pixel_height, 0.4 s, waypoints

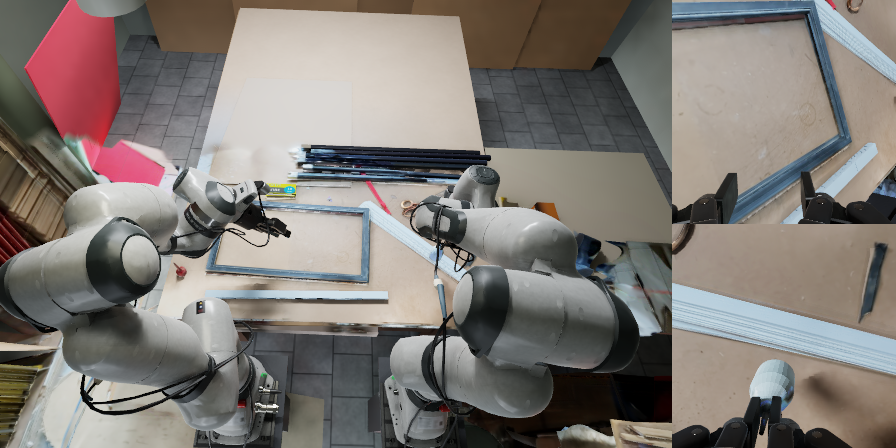R 346 1014 512, -1 100 0, 87 0 -50, 12. L -140 1019 547, 63 77 -1, 72 -60 -35, 50. Camera 1169, 2 87 50, 100 -3 0

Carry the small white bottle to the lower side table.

R461251153499500500488 L268238146480474511496
